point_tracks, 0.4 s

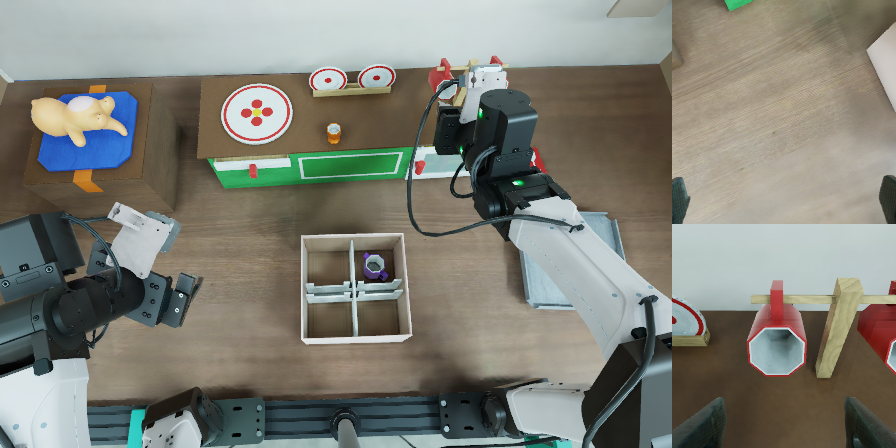R 202 -191 669, -4 -68 73, 100 -4 2, 53. L -241 68 574, 18 -12 98, 93 34 -13, 92. Camera 791, 0 -35 -94
0: (479.9, 147.6, 0.581)
1: (436.0, 109.4, 0.669)
2: (479.5, 107.8, 0.670)
10: (103.6, 297.2, 0.456)
11: (201.1, 286.3, 0.567)
12: (131.7, 258.2, 0.581)

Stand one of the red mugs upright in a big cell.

0: (481.5, 145.7, 0.580)
1: (436.4, 107.0, 0.666)
2: (480.4, 104.8, 0.668)
10: (103.7, 297.1, 0.457)
11: (201.3, 286.1, 0.567)
12: (131.7, 258.1, 0.581)
